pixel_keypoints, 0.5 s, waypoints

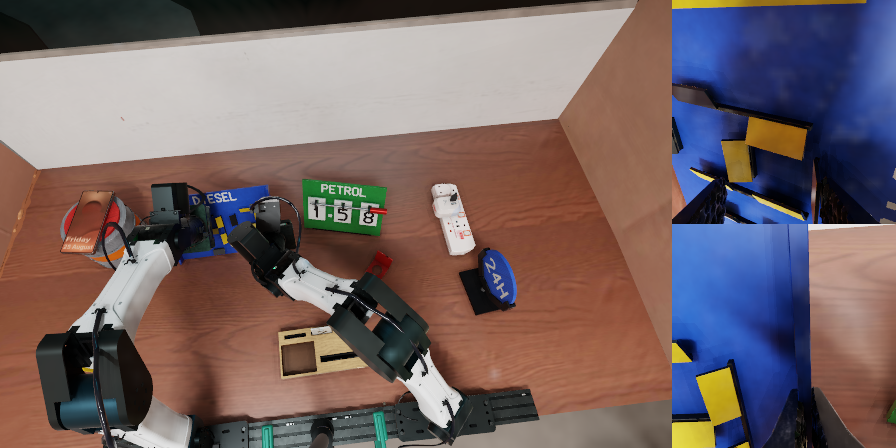R -153 -11 876, -11 -55 83, 99 -13 4, 5. L -310 4 855, -4 -12 99, -10 -99 -12, 42. Camera 878, -2 -45 -89

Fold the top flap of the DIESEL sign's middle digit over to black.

R436538499434494500441493499 L352513500370489502373514499
